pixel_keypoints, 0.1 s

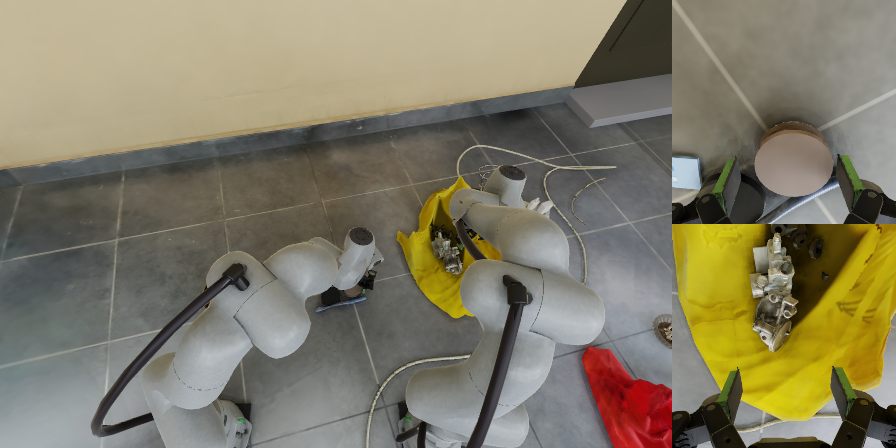R 452 59 1249, -3 56 83, 90 -34 26, 82. L 53 224 1315, -5 55 83, 97 24 -10, 87. Camera 1224, 3 -57 -82

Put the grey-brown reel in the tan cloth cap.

R646496500620535499646517501 L518572501530600500501589501
